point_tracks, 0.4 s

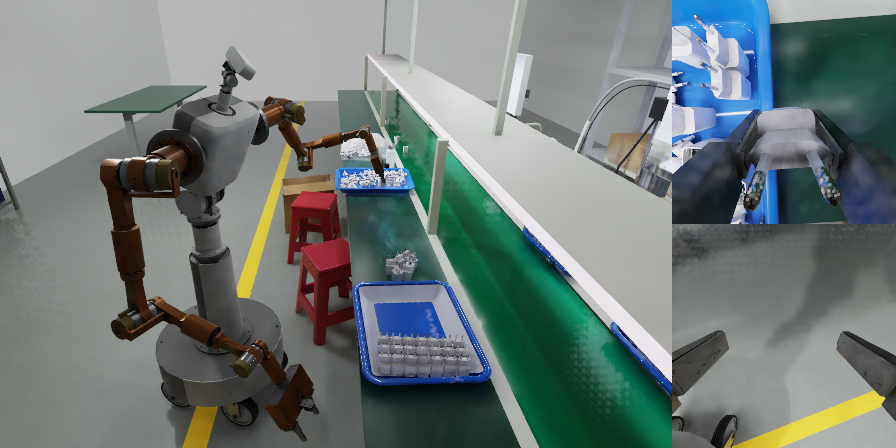R -78 578 1173, 46 85 24, -32 42 -85, 84. L 252 -237 2141, 37 84 40, -7 45 -89, 33. Base. Head 48 45. Camera 857, 0 -89 -45
0: (288.7, 392.4, 1.144)
1: (315.7, 409.0, 1.217)
2: (302.1, 439.1, 1.129)
10: (376.2, 158.7, 2.093)
11: (383.8, 181.1, 2.117)
12: (383.4, 177.5, 2.165)
base: (0.000, 0.000, 0.000)
head: (0.837, 0.786)

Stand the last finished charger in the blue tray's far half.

0: (288.7, 392.4, 1.144)
1: (315.7, 409.0, 1.218)
2: (302.1, 439.1, 1.130)
10: (374.8, 160.7, 2.168)
11: (382.2, 181.0, 2.210)
12: (382.0, 179.6, 2.227)
head: (0.837, 0.787)
